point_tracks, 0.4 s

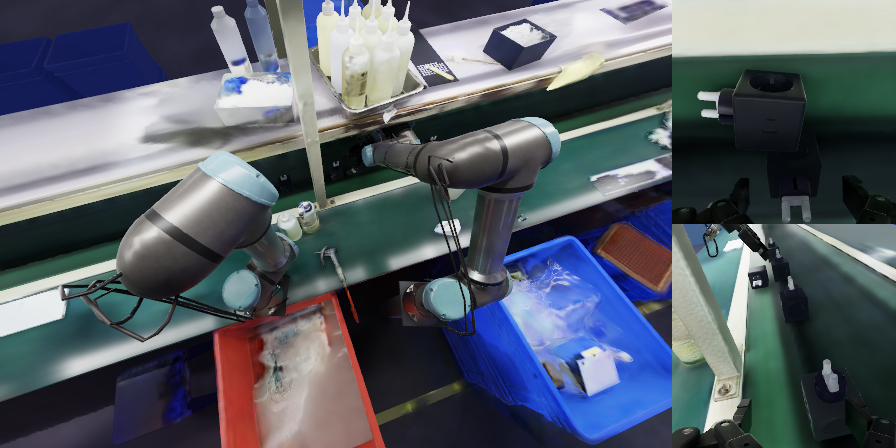R 46 -260 970, -74 48 47, -18 -82 55, 80. L -471 -109 919, -15 -13 98, -95 29 -11, 80. Camera 873, -2 -41 -91
0: (367.4, 150.1, 0.914)
1: (348.3, 174.5, 0.942)
2: (343.8, 159.8, 0.997)
10: (215.7, 199.2, 0.802)
11: (215.3, 202.0, 0.914)
12: (238.6, 195.7, 0.925)

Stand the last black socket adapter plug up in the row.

0: (408.8, 169.5, 0.860)
1: (383.1, 189.7, 0.870)
2: (383.1, 181.8, 0.955)
10: (215.8, 199.3, 0.802)
11: (215.3, 202.0, 0.914)
12: (238.7, 195.7, 0.925)
